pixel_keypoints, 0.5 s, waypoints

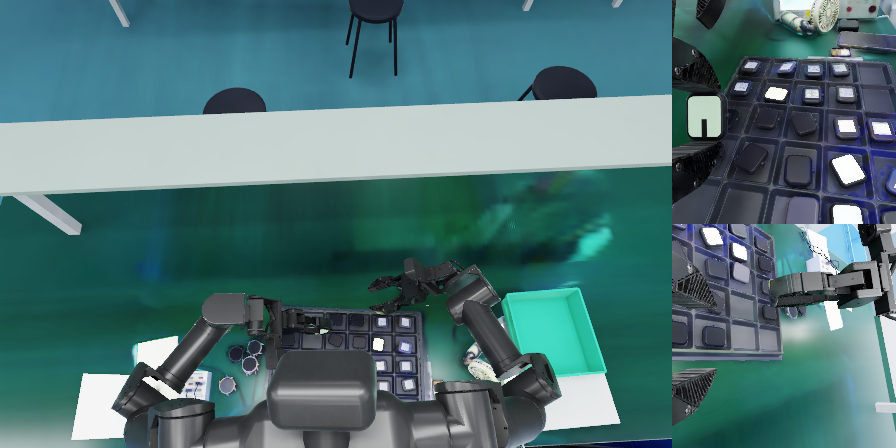R 110 223 1282, -84 33 44, -3 -83 56, 53. L -37 305 1270, 70 28 66, -71 36 61, 43. Camera 1410, -1 -42 -91

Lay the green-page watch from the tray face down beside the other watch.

R562616490523643456520612454 L451644503492644464495634459
